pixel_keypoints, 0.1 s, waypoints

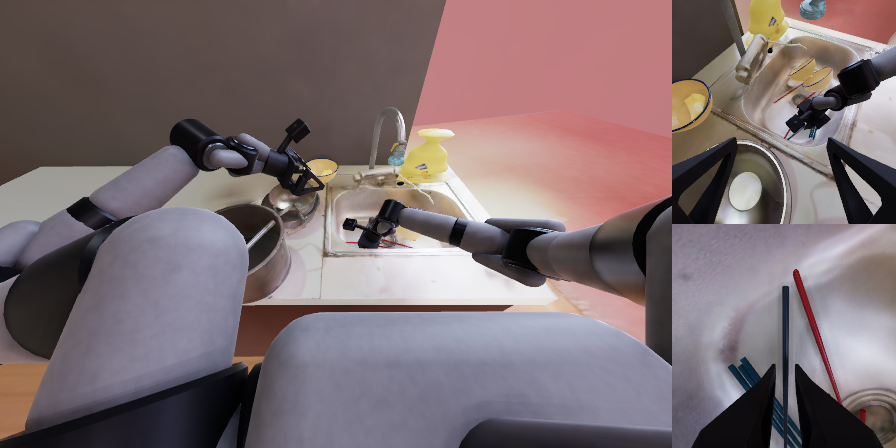R 104 95 722, -25 59 77, 41 -66 63, 19. L -61 -124 502, 72 12 68, 47 63 -62, 89. Base. Camera 459, 0 -69 -72

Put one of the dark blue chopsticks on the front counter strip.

R539512507524546500528531510 L434409499486447501470417500 B500500500
